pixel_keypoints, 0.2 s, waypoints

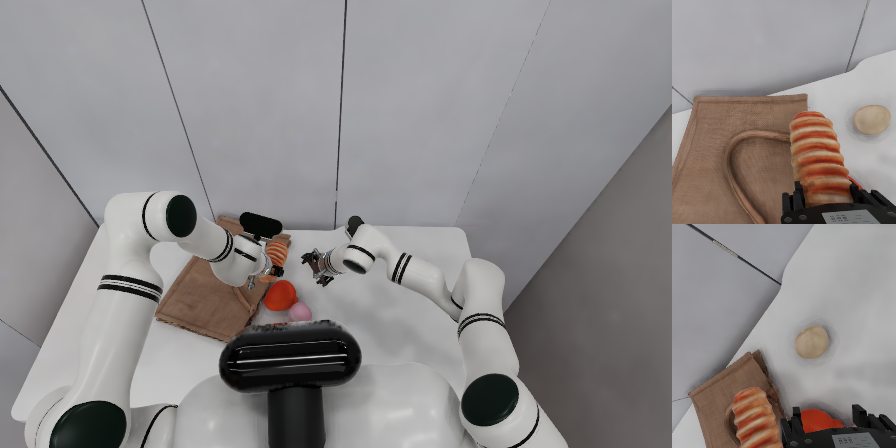R -60 124 1034, -34 22 91, 60 80 2, 59. L -180 120 1033, -2 19 98, 96 27 -3, 48. Camera 1018, 3 -62 -78

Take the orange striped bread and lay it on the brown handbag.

R492561500468550500487589500 L421568522436571523413570515
